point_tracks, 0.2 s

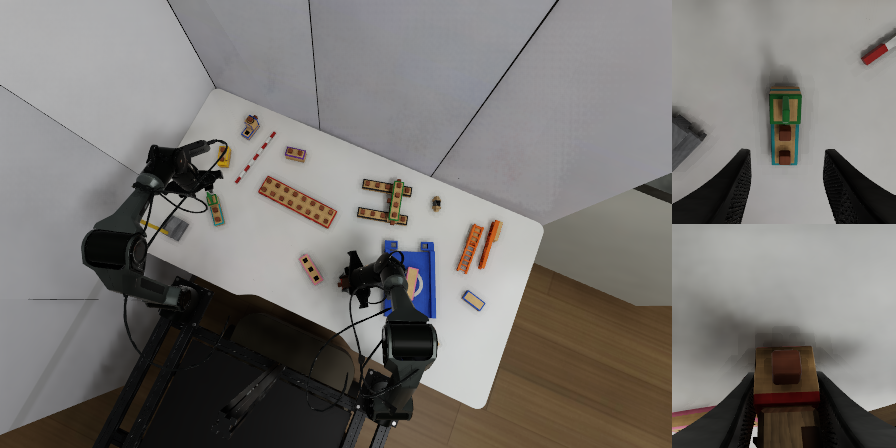R 29 179 1117, -49 30 82, 20 95 -24, 31. L -390 -96 1078, 0 24 97, 95 -29 7, 44. Camera 1151, 0 -22 -97
0: (367.8, 275.9, 1.019)
1: (343.9, 275.1, 1.123)
2: (347.3, 291.9, 1.111)
10: (185.4, 175.5, 0.961)
11: (212.5, 187.7, 1.080)
12: (190.9, 194.0, 1.076)

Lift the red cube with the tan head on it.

0: (368.5, 275.6, 1.005)
1: (345.3, 279.9, 1.105)
2: (346.7, 286.5, 1.101)
10: (185.4, 175.6, 0.962)
11: (212.7, 187.8, 1.080)
12: (190.7, 194.1, 1.076)
